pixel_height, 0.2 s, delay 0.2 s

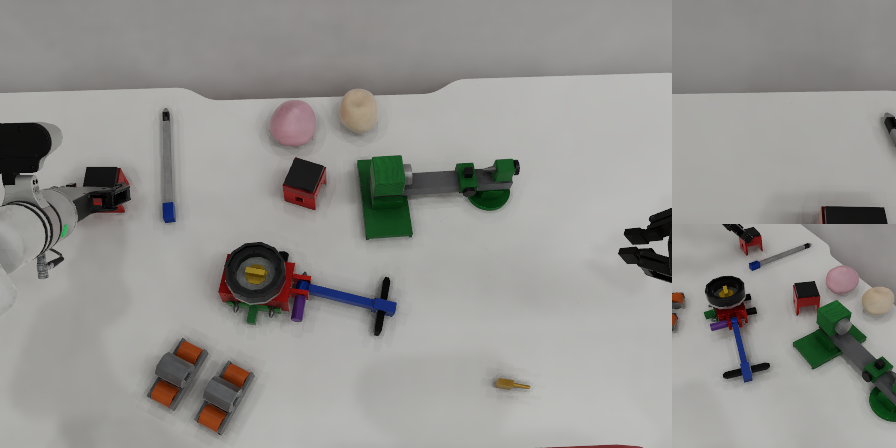R 297 606 278, -61 75 27, 41 0 91, 17. L -304 744 417, 0 77 64, 100 0 1, 56. Camera 796, 0 90 45, 100 0 0

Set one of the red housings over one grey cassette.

R638245191500500500499 L099188044500500500501
